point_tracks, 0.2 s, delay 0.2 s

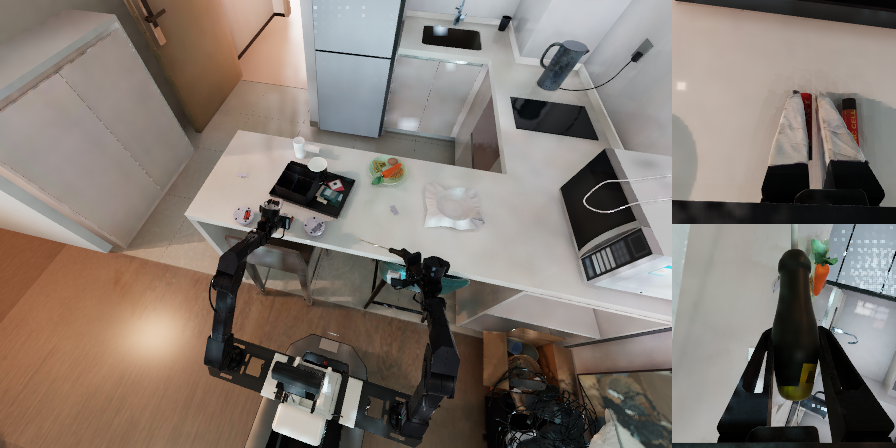R 251 111 976, -26 -51 82, -19 -81 -56, 28. L -235 -38 1190, 19 -36 91, 97 20 -12, 9. Camera 1023, 0 -53 -85
0: (421.1, 276.1, 0.877)
1: (404.5, 259.0, 0.989)
2: (403.9, 249.3, 0.962)
10: (272.8, 225.2, 1.080)
11: (286.7, 216.1, 1.188)
12: (280.6, 214.8, 1.192)

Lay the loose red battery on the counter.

0: (421.2, 276.0, 0.877)
1: (404.3, 256.2, 0.981)
2: (404.1, 252.2, 0.970)
10: (272.9, 226.5, 1.092)
11: (285.9, 217.2, 1.200)
12: (281.0, 216.2, 1.203)
